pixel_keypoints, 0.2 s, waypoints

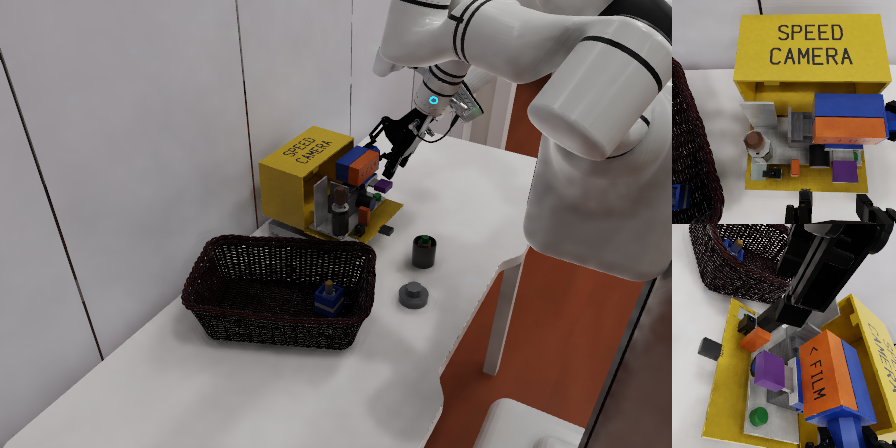R 76 -146 1210, -80 59 13, -60 -79 -9, 28. L 110 -107 1086, -31 64 70, 54 -49 69, 45. Camera 731, 0 -81 -58

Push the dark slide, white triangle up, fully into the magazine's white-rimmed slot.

R583340495538401494532389496 L587337500567402498552423502
